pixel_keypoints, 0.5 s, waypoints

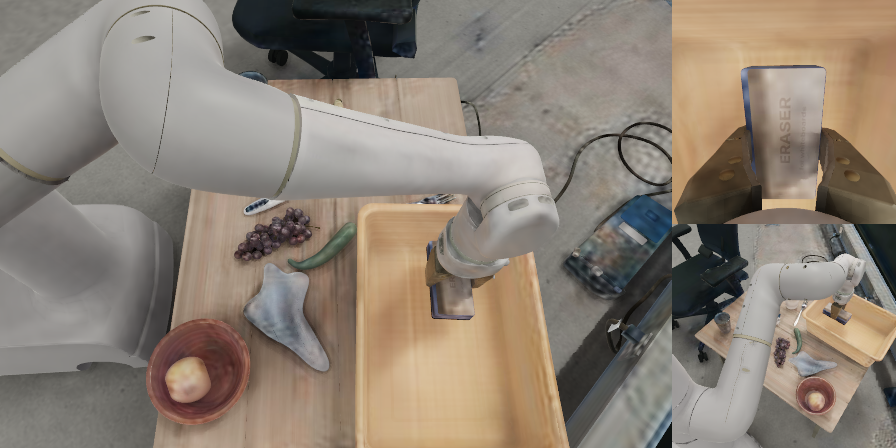R 189 92 736, 0 46 89, 100 3 -1, 74. Camera 784, 1 -46 -89

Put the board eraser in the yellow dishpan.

R631567549596603542627605542
